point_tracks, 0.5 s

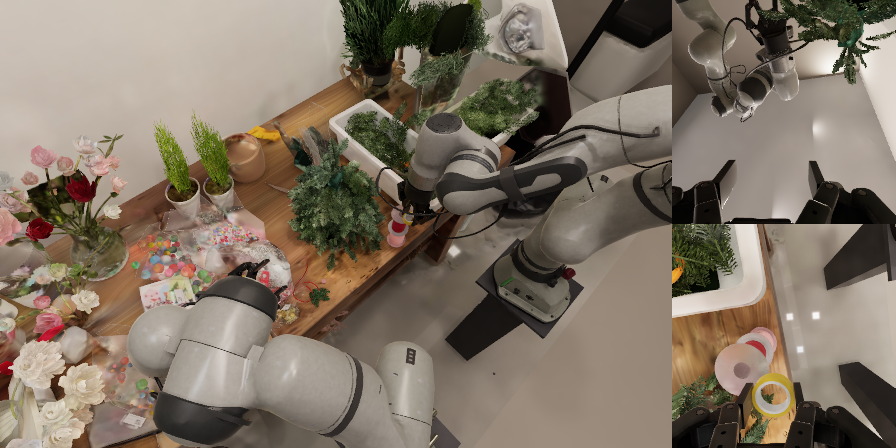R 213 -21 1020, 0 53 85, 51 73 -46, 41. L -139 115 810, 74 -62 -28, -58 -79 22, 70. Camera 1049, 0 -53 -85
0: (419.2, 191.0, 0.918)
1: (404.3, 209.2, 1.034)
2: (417.4, 224.6, 1.006)
10: (239.4, 304.3, 0.843)
11: (263.9, 258.7, 0.820)
12: (285.4, 291.1, 0.801)

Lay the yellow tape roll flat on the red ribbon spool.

0: (410.3, 184.8, 0.961)
1: (401.2, 207.7, 1.068)
2: (405.4, 212.6, 1.058)
10: (239.4, 304.2, 0.844)
11: (263.9, 258.7, 0.820)
12: (285.4, 291.1, 0.801)
